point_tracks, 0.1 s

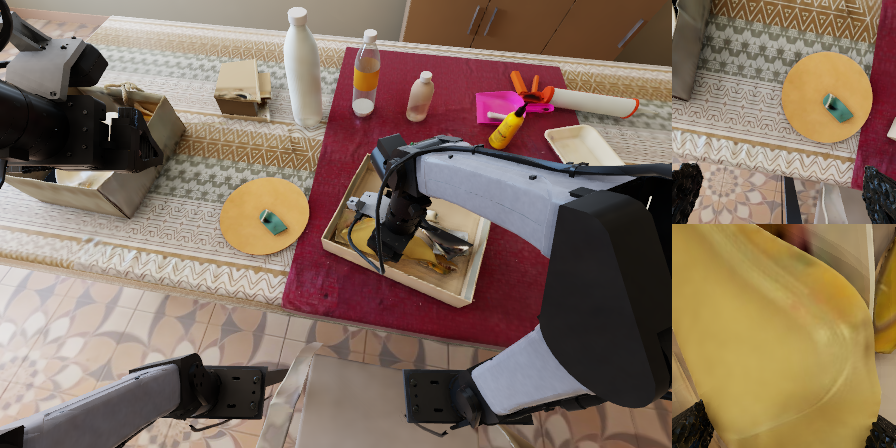R 119 41 574, 0 51 86, 57 -71 42, 77. L -273 -86 338, 2 2 100, 100 1 -2, 94. Camera 556, 0 -46 -89
0: (403.9, 212.8, 0.471)
1: (380.5, 260.7, 0.554)
2: (402.3, 227.1, 0.594)
10: (-3.9, 116.1, 0.218)
11: (163.3, 155.9, 0.337)
12: (74.3, 155.8, 0.339)

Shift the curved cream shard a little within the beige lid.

0: (409.8, 203.2, 0.441)
1: (385.6, 254.2, 0.526)
2: (406.7, 221.6, 0.563)
10: (-4.3, 116.1, 0.218)
11: (163.2, 155.8, 0.337)
12: (74.0, 155.7, 0.339)
